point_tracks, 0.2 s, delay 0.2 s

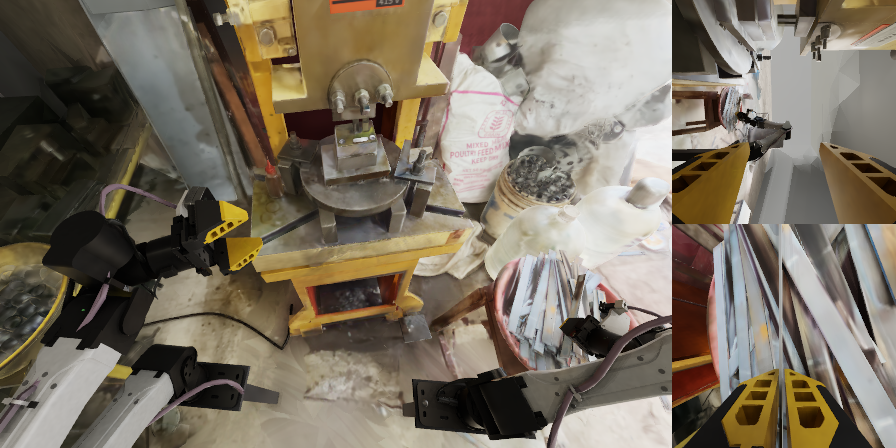R 596 268 709, 0 4 100, 74 67 -3, 3. L -136 11 423, 94 -30 15, -5 -55 -83, 70. Camera 1353, -4 -56 -82
0: (615.3, 347.2, 0.589)
1: (564.7, 325.4, 0.709)
2: (571.4, 331.5, 0.709)
10: (166.4, 256.1, 0.405)
11: (237.3, 214.0, 0.385)
12: (255.8, 245.5, 0.460)

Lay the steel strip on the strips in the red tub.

0: (613.9, 348.3, 0.590)
1: (563.2, 325.6, 0.710)
2: (568.9, 331.0, 0.710)
10: (166.4, 256.1, 0.405)
11: (237.2, 214.0, 0.385)
12: (255.9, 245.5, 0.460)
